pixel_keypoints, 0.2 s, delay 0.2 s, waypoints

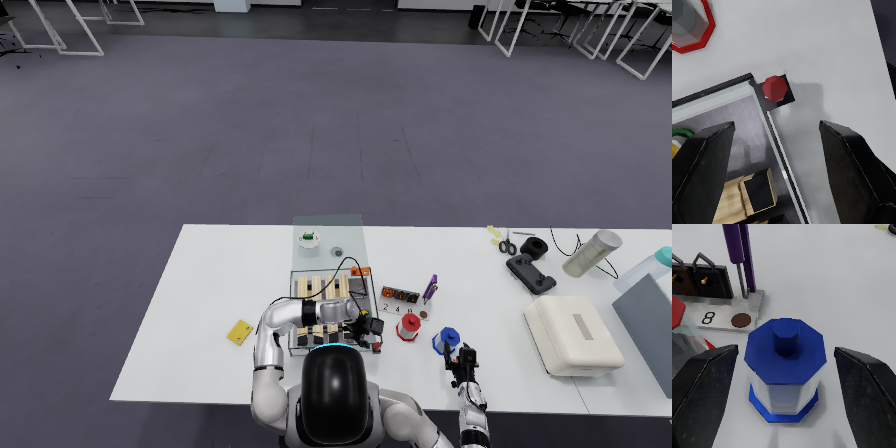R 359 362 898, 12 -48 87, 99 11 -7, 49. L 100 337 881, 46 68 57, -28 72 -63, 45. Camera 1027, 2 -65 -76

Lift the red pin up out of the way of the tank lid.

R629735500606676500633682500 L517642506532690503537654509
